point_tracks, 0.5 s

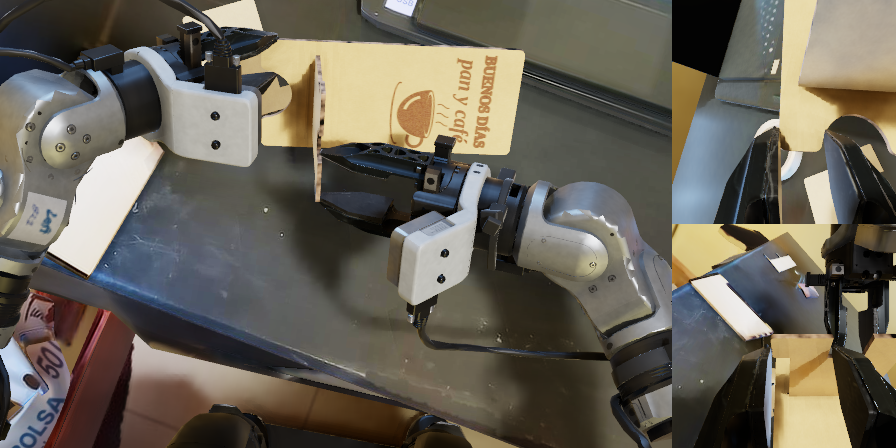R -1 -31 733, -94 -23 24, 6 -83 -56, 32. L -52 -118 753, 74 -33 59, -3 85 52, 23. Camera 881, 0 -15 -99
0: (503.7, 217.7, 0.704)
1: (333.0, 210.0, 0.747)
2: (337.1, 146.7, 0.718)
10: (119.3, 102.9, 0.682)
11: (263.3, 86.9, 0.764)
12: (263.0, 30.3, 0.742)

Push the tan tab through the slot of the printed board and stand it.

0: (486.4, 192.5, 0.727)
1: (328.6, 162.8, 0.771)
2: (329.9, 138.5, 0.760)
10: (119.1, 102.3, 0.682)
11: (263.0, 71.6, 0.758)
12: (262.9, 45.5, 0.747)
